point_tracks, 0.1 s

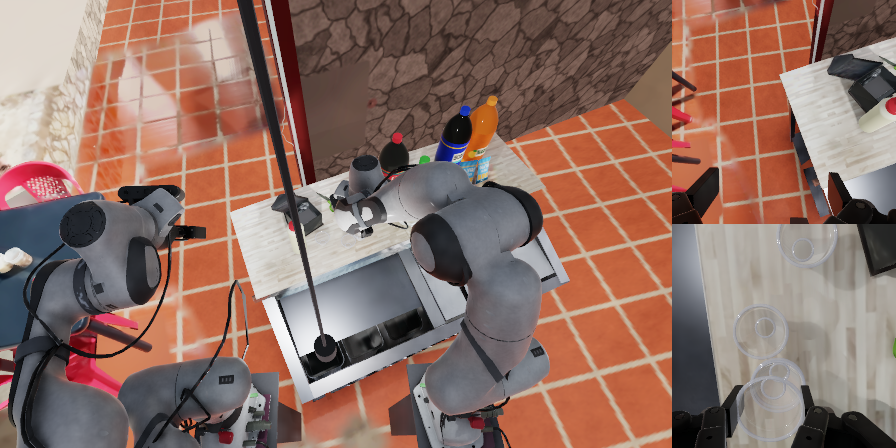R 88 18 1229, 3 51 86, -32 -81 50, 50. L -377 27 864, -1 7 100, 100 -3 1, 88. Camera 1135, -2 -52 -85
0: (362.4, 210.3, 1.126)
1: (364.7, 237.4, 1.212)
2: (357.6, 221.0, 1.246)
10: (158.3, 232.6, 0.745)
11: (204.6, 234.5, 0.865)
12: (160.2, 235.7, 0.864)

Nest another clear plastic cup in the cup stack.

0: (361.4, 211.8, 1.141)
1: (363.7, 238.5, 1.226)
2: (356.8, 222.3, 1.261)
